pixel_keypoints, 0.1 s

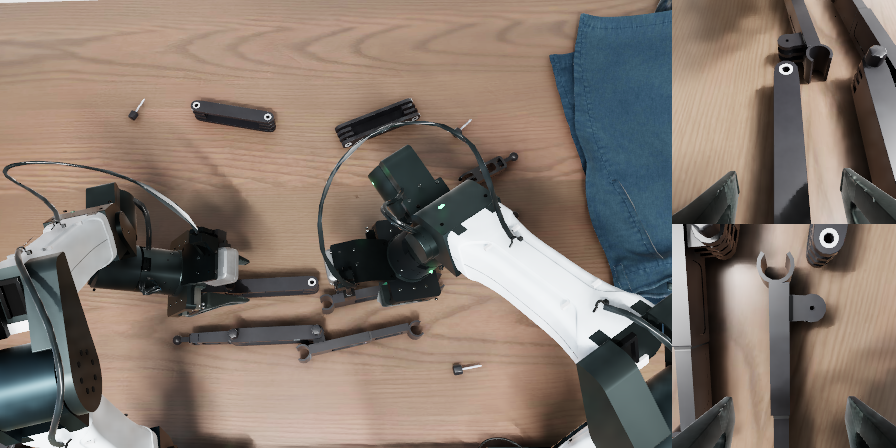R 59 72 857, -32 35 88, -20 -93 30, 52. L -131 77 877, 83 15 54, 4 94 -33, 51. Camera 907, -2 -34 -94

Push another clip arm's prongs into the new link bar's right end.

R579550528551637520537558525 L330576510412635507414555511
